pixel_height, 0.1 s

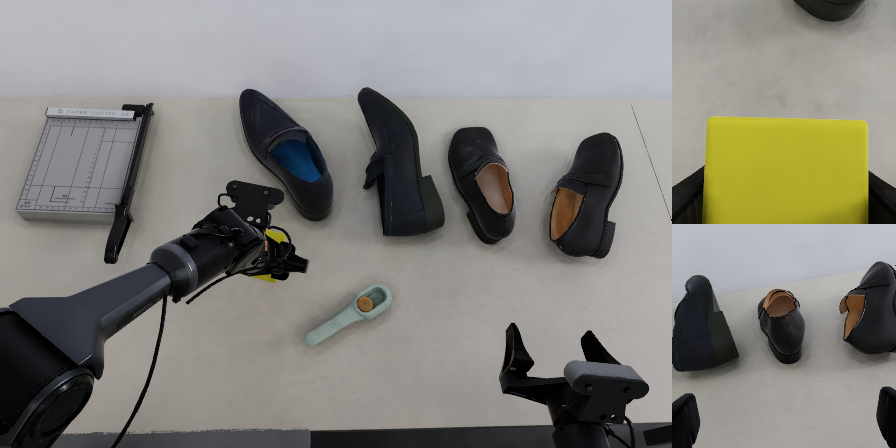R 310 682 196, 2 30 95, 99 12 -5, 100. L -88 767 349, 9 93 36, 97 1 -25, 61. Camera 859, 3 88 47, 100 -4 0

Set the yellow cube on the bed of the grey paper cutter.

L246243102499497501493
